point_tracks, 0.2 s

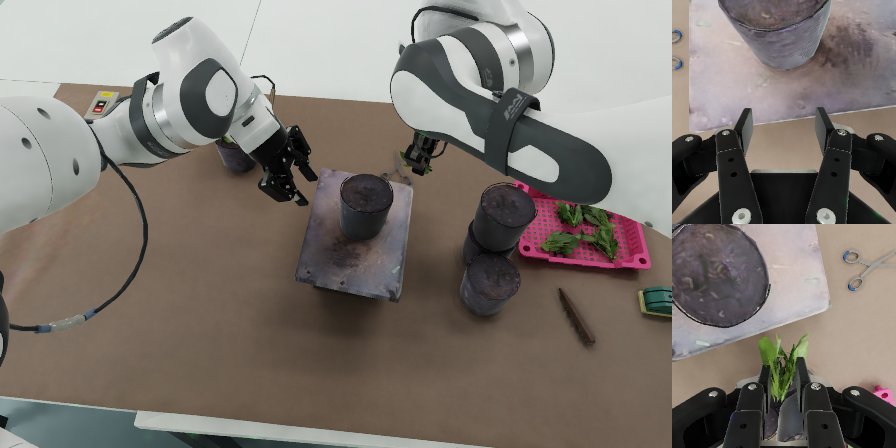R 144 -101 806, 0 54 84, 48 -74 47, 21. L -54 -63 872, 48 59 65, -28 81 -52, 55. Camera 864, -1 -55 -84
0: (433.9, 111.0, 0.705)
1: (416.8, 172.1, 0.796)
2: (426.6, 155.3, 0.816)
10: (268.4, 143.2, 0.794)
11: (299.8, 205.6, 0.852)
12: (312.8, 173.6, 0.891)

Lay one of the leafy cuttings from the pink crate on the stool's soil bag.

0: (406.7, 114.1, 0.695)
1: (394.4, 176.4, 0.786)
2: (402.5, 158.6, 0.806)
10: (268.4, 143.2, 0.794)
11: (299.7, 205.7, 0.852)
12: (312.8, 173.4, 0.892)
